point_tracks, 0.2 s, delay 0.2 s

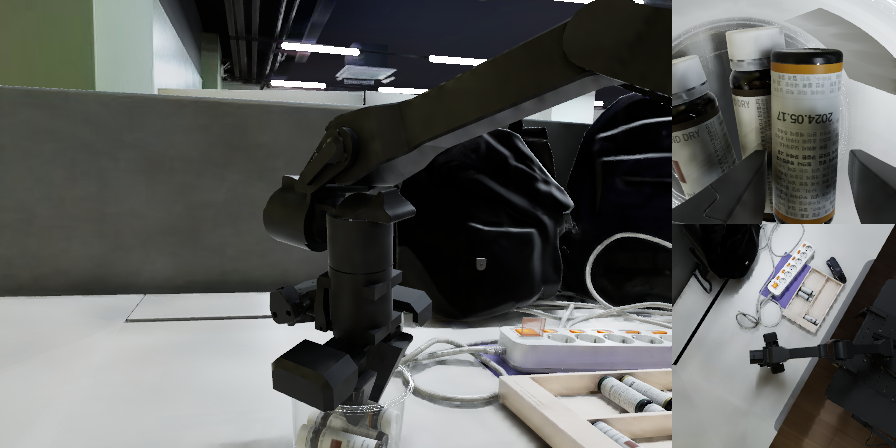R 27 173 437, 3 96 26, 58 -23 78, 31. Camera 261, 3 -99 -11
0: (361.9, 288.2, 0.406)
1: (349.0, 418.5, 0.417)
2: (376.9, 389.9, 0.457)

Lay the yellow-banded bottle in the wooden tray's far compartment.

0: (360.6, 288.9, 0.407)
1: (352.6, 414.6, 0.424)
2: (372.1, 394.6, 0.452)
